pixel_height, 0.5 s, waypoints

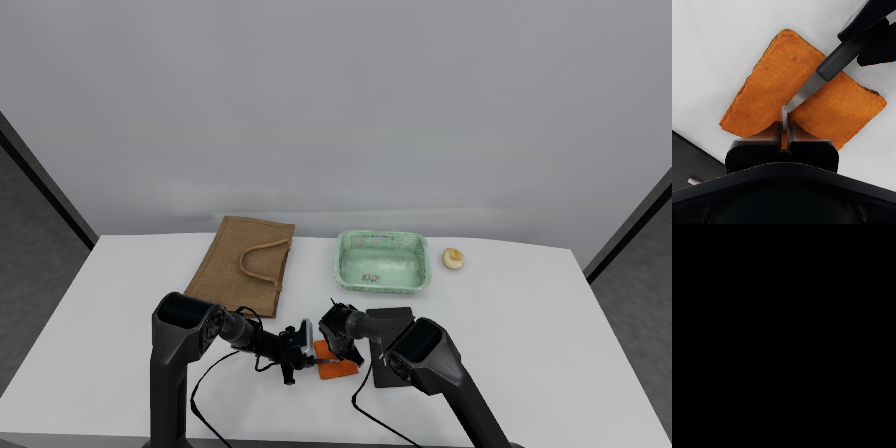R 0 966 396, 4 100 3, -72 1 69, 4. L -91 954 374, 61 79 6, -7 -2 100, 13. Camera 989, -1 74 67, 100 2 0

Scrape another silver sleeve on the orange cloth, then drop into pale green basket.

R342355020501500501496 L312360029501502500487
